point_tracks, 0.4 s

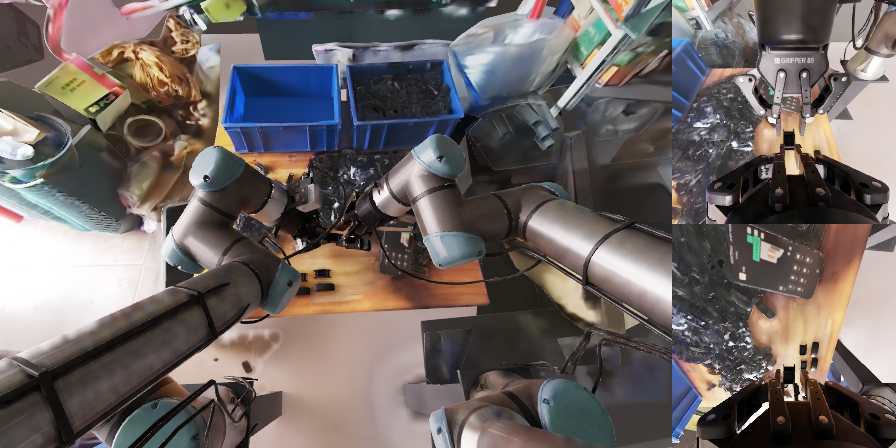R 13 26 698, -48 42 77, 4 89 -46, 35. L -29 28 703, 51 37 77, 3 89 -45, 18. Camera 768, 2 -46 -89
0: (371.9, 211.8, 0.606)
1: (341.1, 224.7, 0.710)
2: (342.3, 246.5, 0.685)
10: (290.7, 215.9, 0.610)
11: (323.7, 244.1, 0.694)
12: (323.4, 228.8, 0.711)

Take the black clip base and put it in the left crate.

0: (406.2, 196.1, 0.560)
1: (368.0, 212.4, 0.665)
2: (370.3, 235.1, 0.640)
10: (279.7, 189.9, 0.623)
11: (313.4, 217.2, 0.711)
12: (313.4, 209.7, 0.721)
